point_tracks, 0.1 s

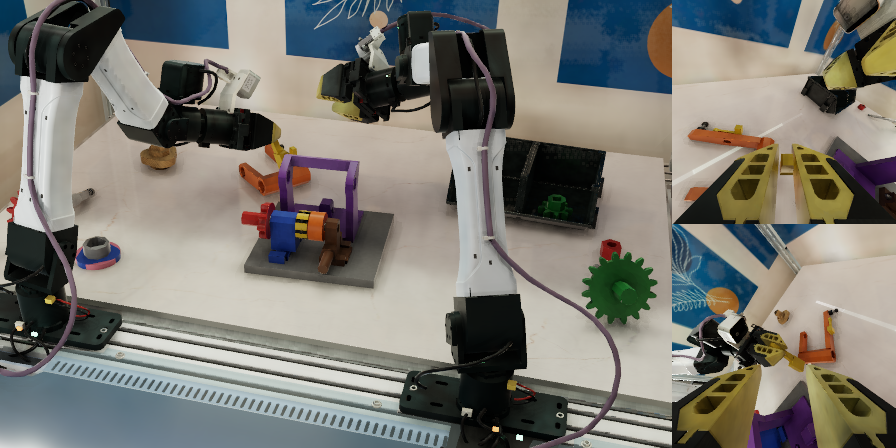R -10 -206 1442, -84 11 54, 54 35 77, 44. L -106 -156 1479, 86 2 51, 50 15 -85, 11. Camera 756, 0 -85 -52
0: (392.9, 85.5, 1.377)
1: (319.3, 90.8, 1.417)
2: (340.2, 108.5, 1.466)
10: (207.9, 126.3, 1.417)
11: (277.8, 132.7, 1.466)
12: (269.8, 131.5, 1.492)

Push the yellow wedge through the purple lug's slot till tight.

0: (400.6, 91.2, 1.374)
1: (325.5, 96.9, 1.410)
2: (346.1, 104.7, 1.464)
10: (207.7, 125.4, 1.424)
11: (275.6, 129.0, 1.479)
12: (270.2, 131.2, 1.496)
